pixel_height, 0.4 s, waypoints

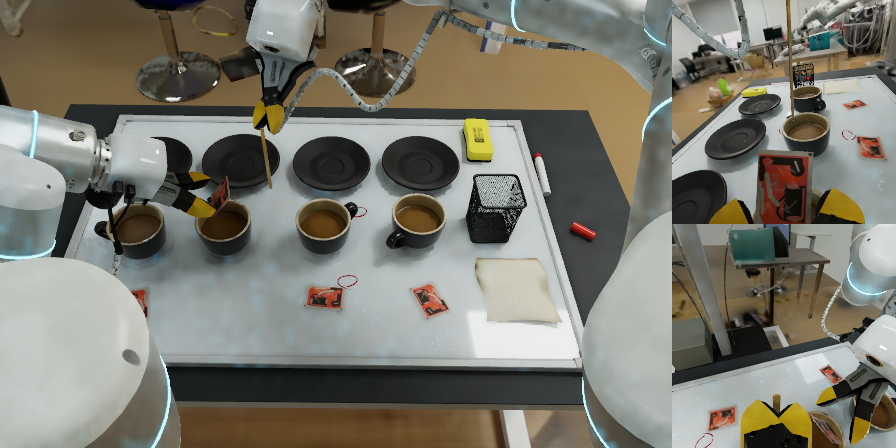R -101 554 633, -26 65 -71, -95 -3 32, 4. L -195 695 639, 82 51 27, 18 22 -96, 44. Camera 831, 1 77 64, 100 -1 0

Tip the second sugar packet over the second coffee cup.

R264135277500500500496 L225216125539569566493
